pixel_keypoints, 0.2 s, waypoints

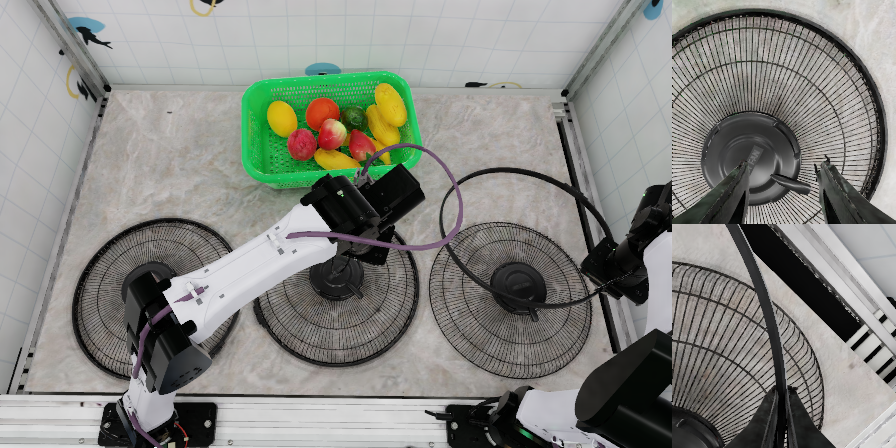R 473 109 775, 20 42 89, 67 60 -43, 4. L 42 32 754, 11 16 98, 95 27 -15, 37. Camera 857, 0 -42 -91

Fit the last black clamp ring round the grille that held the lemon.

R805633461765637473775648479 L569550495582548499547535496
